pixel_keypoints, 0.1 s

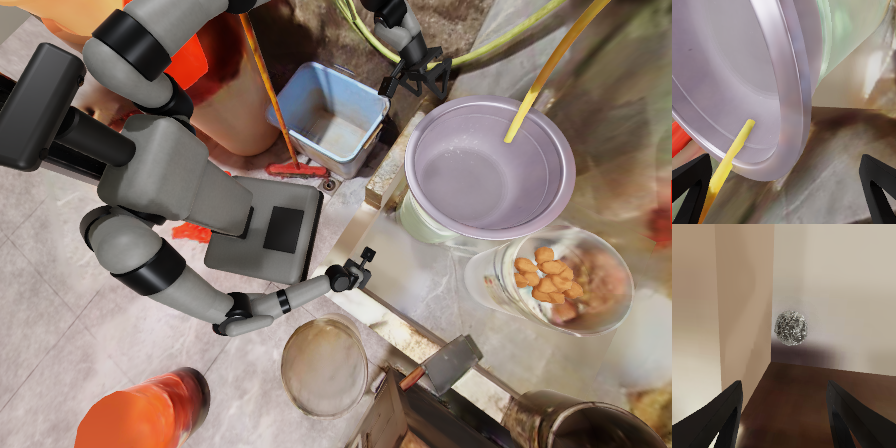R 75 175 888, 7 -6 100, 85 52 -3, 51. L 242 -339 580, 61 52 60, -34 -51 79, 88. Camera 1063, -12 -23 -97

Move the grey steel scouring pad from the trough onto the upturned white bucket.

R520578515513558513525570513 L574236500579303505609306494
